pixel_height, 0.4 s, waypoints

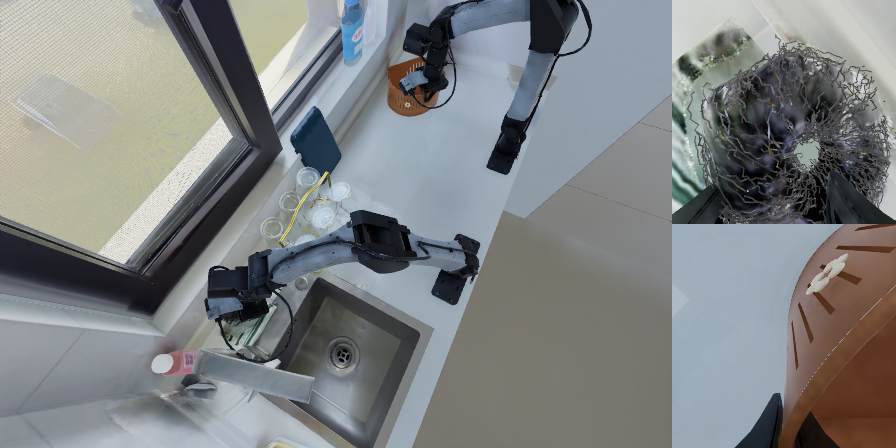R 249 745 801, 0 100 -1, -34 1 94, 6. L -301 772 118, -44 88 -19, -40 -1 91, 46. Camera 818, -7 91 42, 100 8 0

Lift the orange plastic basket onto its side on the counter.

R427098074501500500494 L252306027501505492483
